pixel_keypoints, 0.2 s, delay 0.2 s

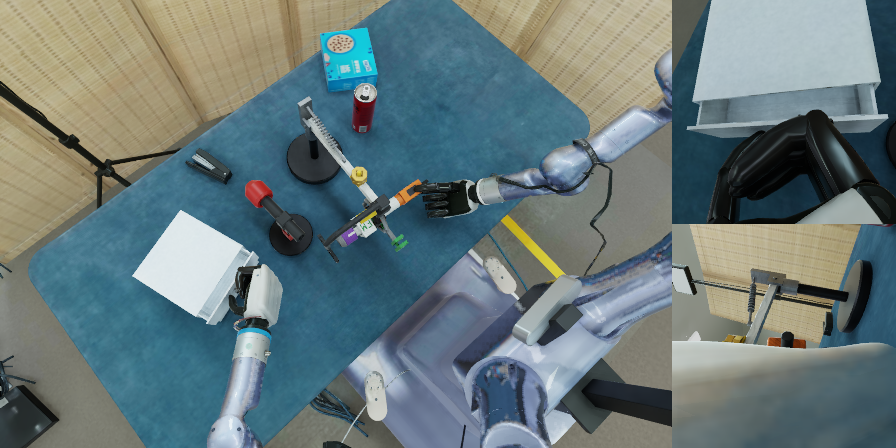R 182 -79 874, -91 -41 -5, -9 9 99, 30, tips -23 94 112, -43 117 139, -31 76 72, -48 78 65, -63 79 55. L -202 135 777, -62 12 77, 48 -73 49, 31, tips 10 93 116, 31 118 139, 29 79 84, 44 75 72, 59 76 62. Camera 920, 0 -30 -96

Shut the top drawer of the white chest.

R623481500579449517576450483t500500500i500500500l500500500 L419588505400574502386601506t500500500i500500500m500500500
